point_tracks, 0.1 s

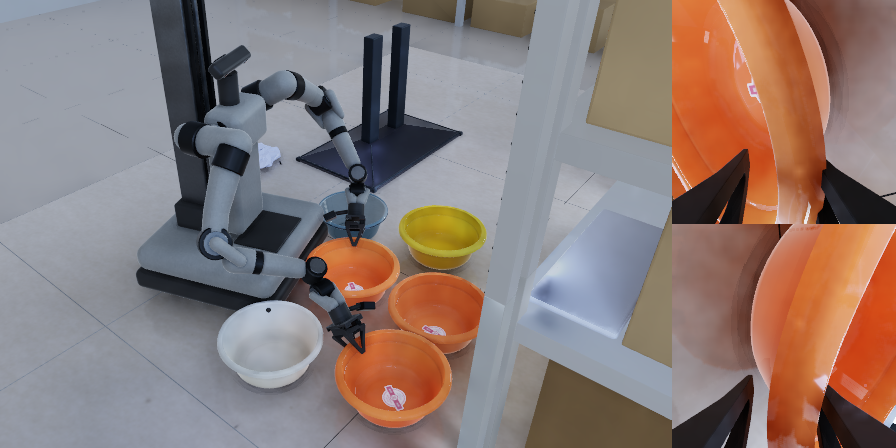R 60 346 1687, 44 90 2, 52 -23 -82, 37. L 62 67 2070, -6 99 -15, 5 15 99, 38. Camera 1333, 0 -83 -56
0: (338.4, 310.8, 1.684)
1: (352.1, 350.4, 1.711)
2: (363.5, 349.1, 1.664)
10: (356.1, 208.8, 2.087)
11: (354.5, 244.8, 2.098)
12: (354.1, 242.7, 2.041)

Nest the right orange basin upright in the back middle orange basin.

0: (339.5, 310.3, 1.680)
1: (354.0, 350.0, 1.706)
2: (365.4, 348.3, 1.657)
10: (356.0, 208.8, 2.087)
11: (354.4, 244.7, 2.101)
12: (354.0, 243.1, 2.044)
